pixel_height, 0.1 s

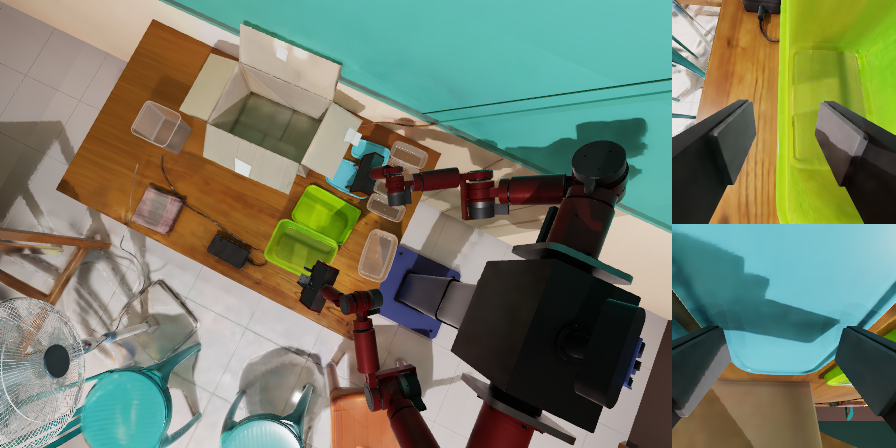R 65 1275 333, -41 90 16, -35 0 -94, 78. L -110 1210 -41, -51 82 25, 42 -2 91, 45. Camera 1305, 0 99 12, 100 0 0

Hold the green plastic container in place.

R353178026500500500500 L305277090500500500490
